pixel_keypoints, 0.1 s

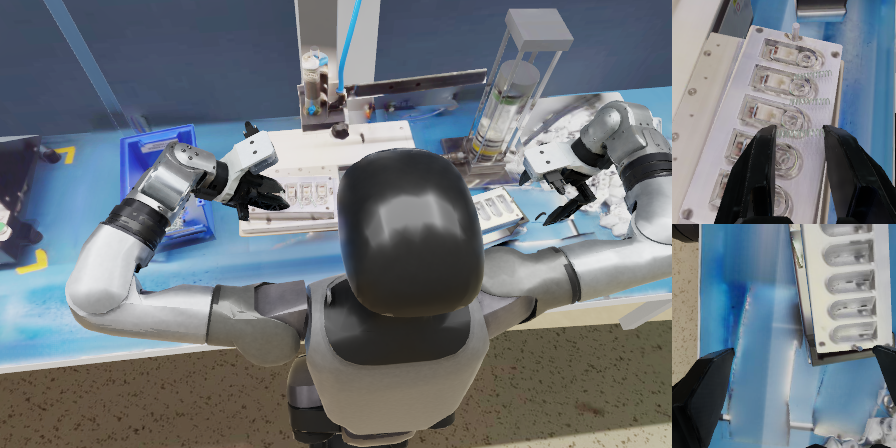R 335 -39 720, -30 58 76, -22 -82 53, 81. L -86 -42 680, 70 20 68, 28 80 -53, 25. Camera 740, 0 -54 -84

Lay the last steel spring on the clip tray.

R752390500714504498684429502 L379432507450486499443442511
